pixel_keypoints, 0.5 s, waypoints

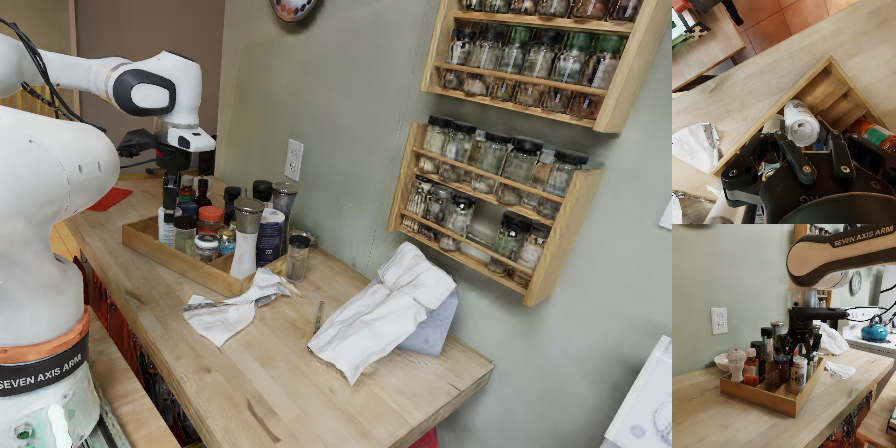R -381 -23 971, -21 91 36, -27 -41 87, 52. Camera 520, 18 -91 -37

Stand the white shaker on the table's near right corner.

R337368477332449497333442462
